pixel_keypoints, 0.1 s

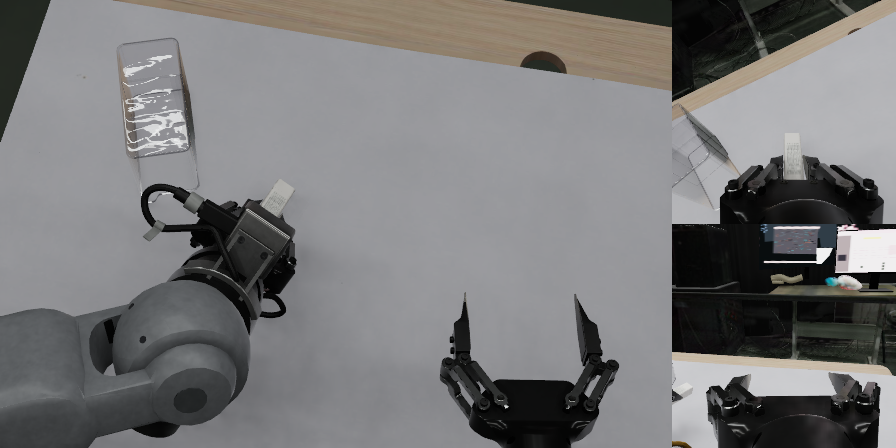R 147 62 891, 1 -78 63, 100 1 -1, 86. L -63 -11 1048, 15 -34 93, 83 56 7, 21. Camera 1032, 0 -40 -92

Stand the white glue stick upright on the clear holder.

R698818500614615500753618500 L391527484437474485416444485
